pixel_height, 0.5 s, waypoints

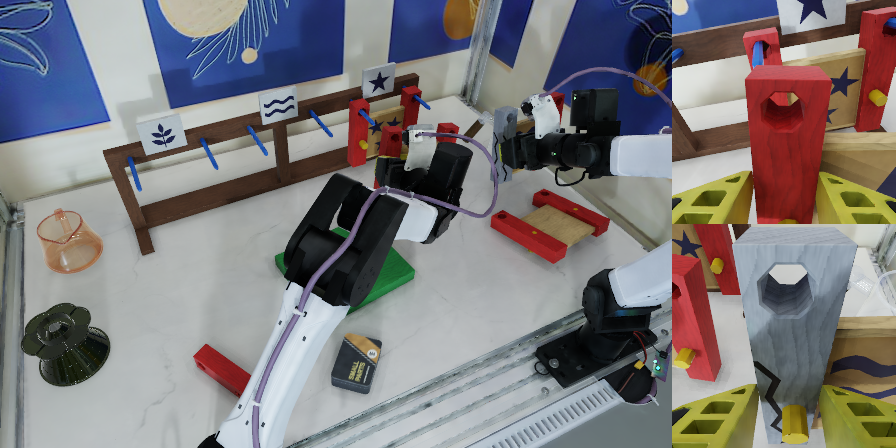R 348 548 770, -40 50 77, 89 2 45, 32. L 113 560 741, -34 17 92, 94 16 31, 33. Camera 693, 0 70 71, 100 0 0

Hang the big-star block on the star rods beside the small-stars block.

R511147145500500500468 L388156132525487491467
